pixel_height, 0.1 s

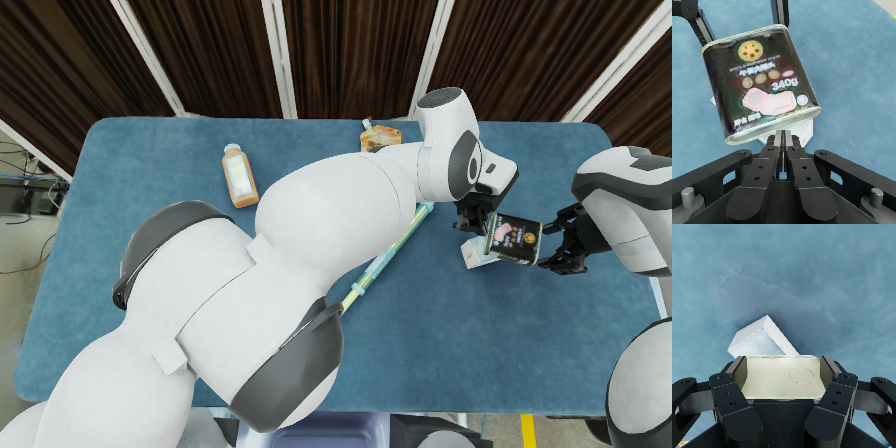R 421 751 248, -29 95 9, -31 -1 -95, 65. L 299 757 292, 44 83 -35, -61 -1 -79, 1. Camera 871, -1 93 37, 100 1 0

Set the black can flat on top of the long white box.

R526238107502497504499 L496232125499501499499
